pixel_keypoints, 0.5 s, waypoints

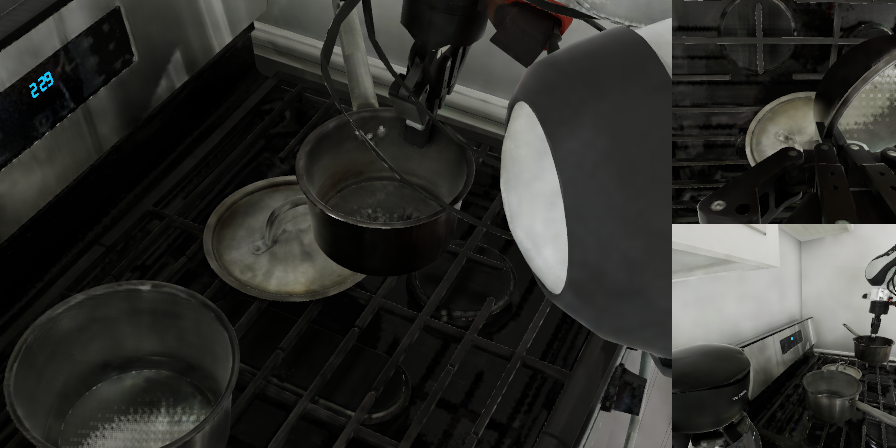R 76 -85 943, -12 73 68, -48 56 -68, 4. Camera 801, 0 -73 -68

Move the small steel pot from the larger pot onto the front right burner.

R685215605659362591653377595
